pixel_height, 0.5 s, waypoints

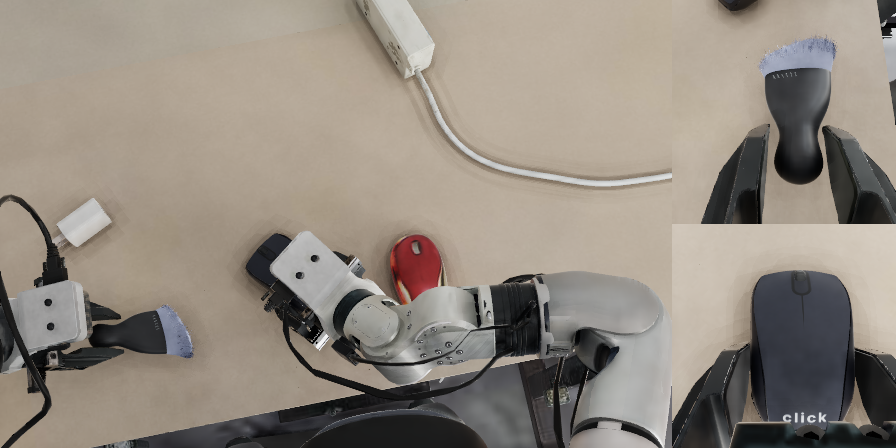R -38 916 181, -51 74 44, 64 -1 77, 53. L -210 864 120, 68 72 11, 16 1 -99, 28. Camera 934, 0 97 25, 100 0 0

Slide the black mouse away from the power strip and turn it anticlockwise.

R296281018498405500487 L147321055493517503472
